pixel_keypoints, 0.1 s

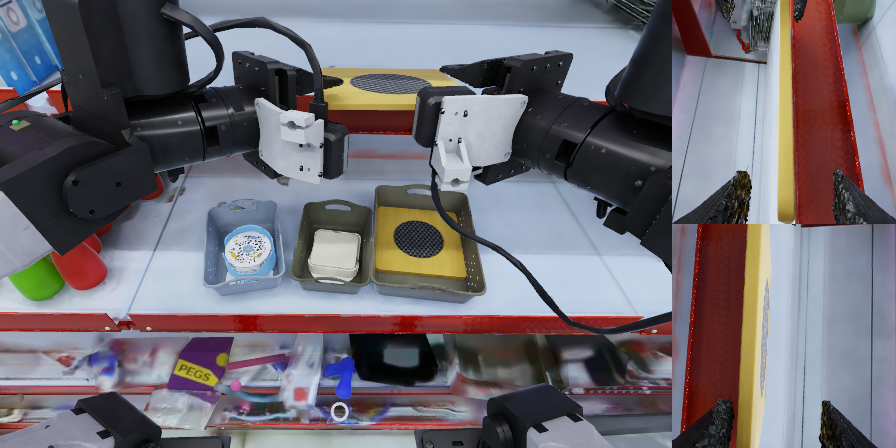R 112 -128 354, -51 -51 69, 2 -81 -59, 44. L -6 -124 372, 78 -31 54, -5 83 55, 43. Camera 548, 2 -68 -73

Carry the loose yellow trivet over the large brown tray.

R707376558600359546610273563 L395348514500358508502274516
